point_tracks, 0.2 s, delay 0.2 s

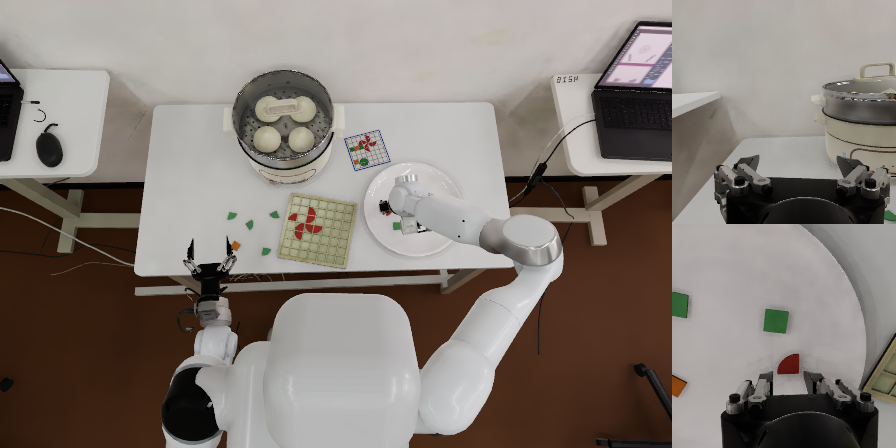R 170 -51 1456, -5 4 100, -99 16 -6, 37. L -342 39 1246, -13 -88 46, 99 -8 12, 90. Camera 1396, 1 -30 -95
0: (396.2, 204.8, 1.336)
1: (398.1, 206.5, 1.458)
2: (380.6, 209.3, 1.454)
10: (210.4, 279.7, 1.190)
11: (230.8, 236.7, 1.252)
12: (189.4, 240.3, 1.239)

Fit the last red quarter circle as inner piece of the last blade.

0: (396.3, 205.6, 1.342)
1: (395.5, 207.8, 1.463)
2: (383.4, 209.7, 1.461)
